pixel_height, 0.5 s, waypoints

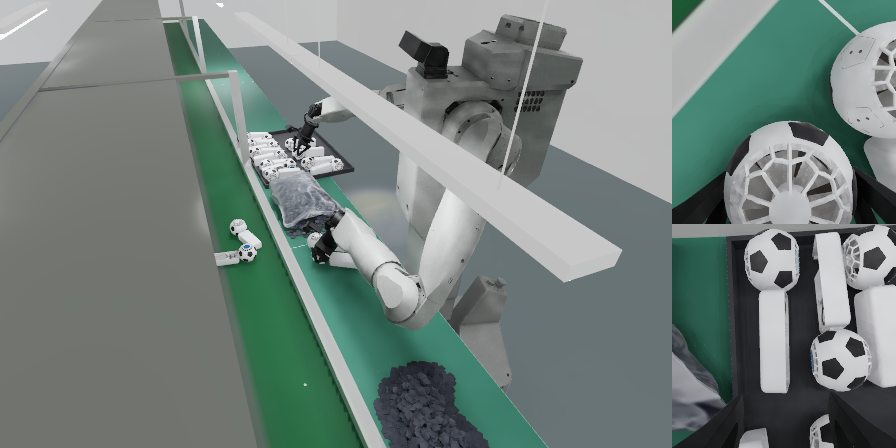R -191 825 1839, -48 86 -17, -33 0 94, 52. L -52 926 1159, -34 89 31, 48 -12 87, 69. Camera 965, 0 56 83, 100 0 0

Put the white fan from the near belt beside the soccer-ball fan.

R297151140500500500501 L321254039500499500460
